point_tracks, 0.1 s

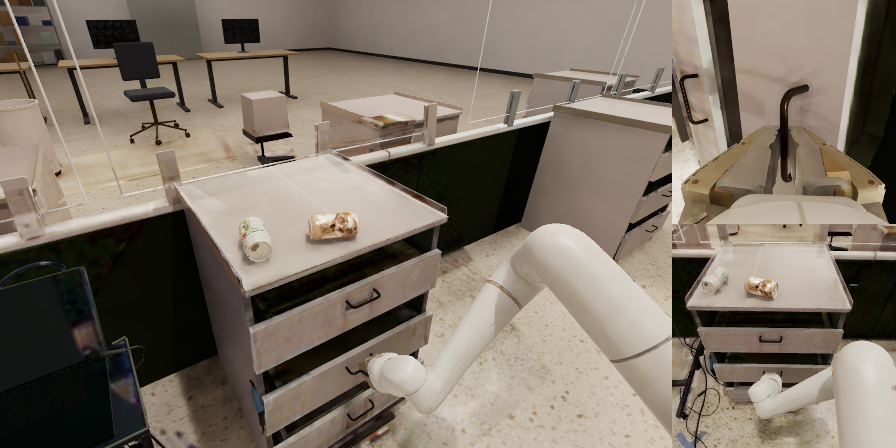R 83 406 1028, -40 23 89, -34 -94 9, 3. Camera 1244, 0 -86 -50
0: (387.6, 373.5, 0.921)
1: (366.7, 371.6, 1.027)
2: (363.8, 363.7, 1.029)

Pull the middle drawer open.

0: (395.4, 381.3, 0.898)
1: (373.4, 380.0, 1.003)
2: (370.7, 372.9, 1.005)
